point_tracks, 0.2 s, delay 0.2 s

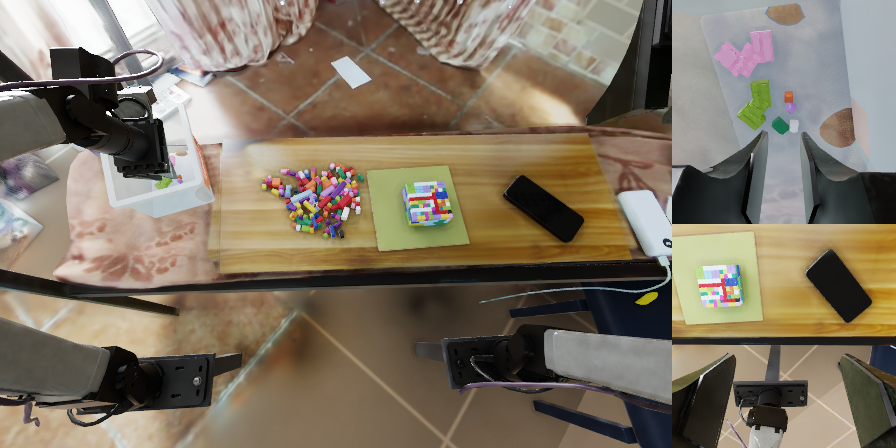R 342 -128 319, -4 -13 99, 100 -3 4, 87. L -353 -105 580, -6 -3 100, 99 -10 6, 27. Camera 557, 3 -37 -93
0: (824.3, 64.9, 0.201)
1: (592.6, 111.2, 0.317)
2: (682.9, 110.2, 0.322)
10: (124.4, 162.0, 0.461)
11: (176.1, 171.8, 0.582)
12: (152.9, 173.9, 0.579)

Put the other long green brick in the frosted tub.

0: (824.6, 64.9, 0.200)
1: (592.7, 111.2, 0.317)
2: (683.1, 110.2, 0.321)
10: (76.5, 138.1, 0.351)
11: (152.1, 144.8, 0.469)
12: (122.8, 146.1, 0.467)
